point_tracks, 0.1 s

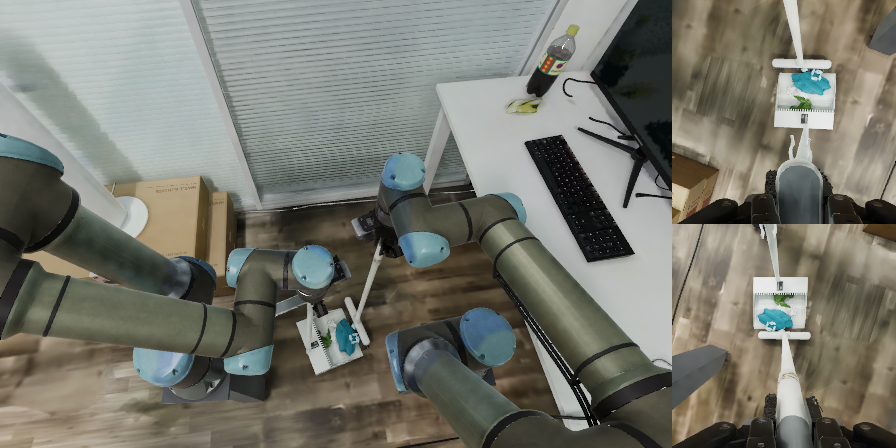R 116 57 895, -2 48 88, -39 -81 43, 22. L -63 188 920, -6 37 93, 41 85 -32, 28. Camera 1670, 0 -50 -87
0: (389.1, 223.9, 0.789)
1: (385.4, 253.7, 0.886)
2: (378.0, 239.7, 0.904)
10: (312.0, 286.5, 0.809)
11: (315.6, 304.6, 0.913)
12: (308.3, 287.6, 0.928)

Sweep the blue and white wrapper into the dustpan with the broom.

0: (381.9, 226.6, 0.782)
1: (376.6, 252.5, 0.883)
2: (373.4, 245.7, 0.892)
10: (312.0, 286.5, 0.809)
11: (313.5, 299.6, 0.917)
12: (310.4, 292.5, 0.924)
